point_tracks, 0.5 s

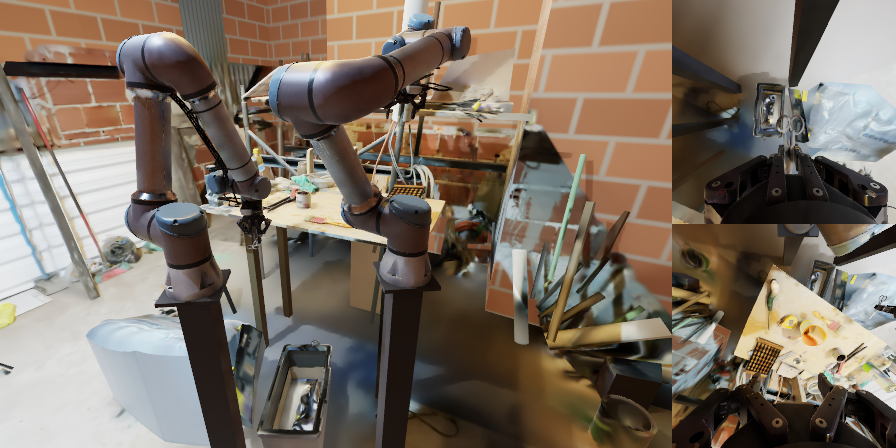R 227 -381 1152, -5 62 78, -100 1 -8, 87. L -315 62 1271, 1 91 41, -100 0 4, 18. Camera 1443, -1 -92 -39
0: (406.9, 85.9, 1.058)
1: (413.9, 118.1, 1.156)
2: (384.6, 117.7, 1.148)
10: (253.0, 211.6, 1.222)
11: (251.9, 239.7, 1.272)
12: (261.3, 239.8, 1.270)

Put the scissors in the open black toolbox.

10: (250.4, 252.0, 1.256)
11: (250.6, 278.9, 1.298)
12: (255.6, 279.0, 1.297)
